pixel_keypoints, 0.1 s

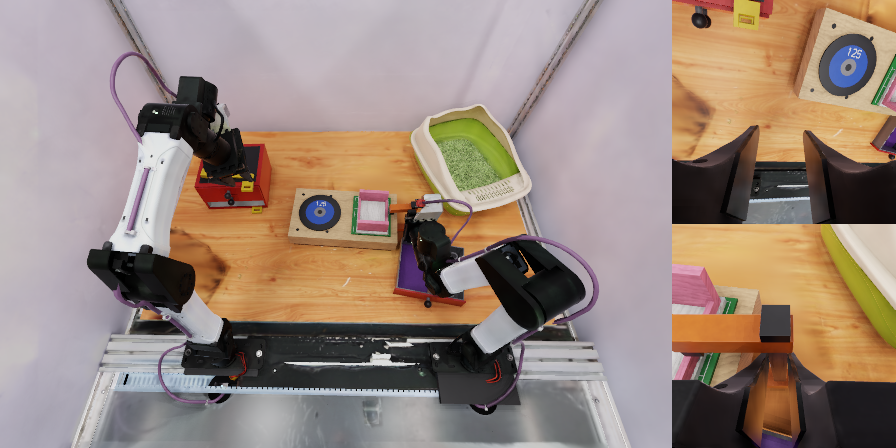R 215 -22 906, -5 -74 67, 100 -5 1, 14. L -224 -107 741, 13 8 99, 96 -25 -10, 39. Camera 854, -2 -50 -86

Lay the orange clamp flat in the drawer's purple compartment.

R590539498576490498582489498 L379411500418425499392438500
